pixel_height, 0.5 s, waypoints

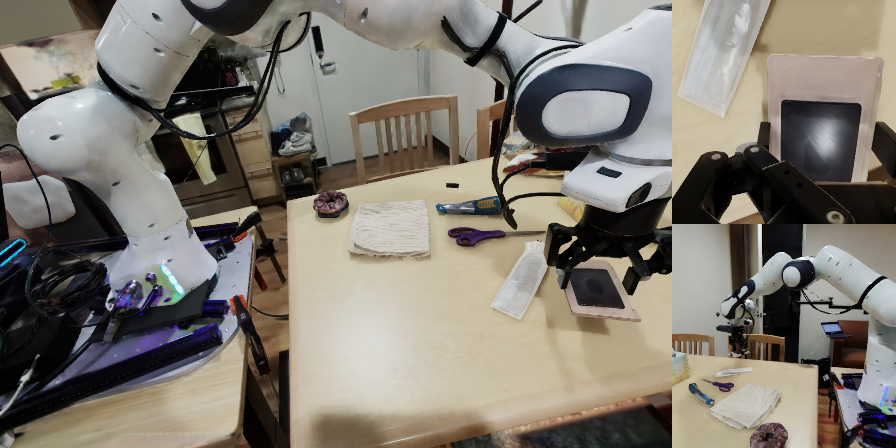R 317 394 356, -2 100 0, 95 1 -30, 75. Camera 471, -9 53 84, 99 17 0

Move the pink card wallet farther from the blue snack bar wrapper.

R600316014501500499461
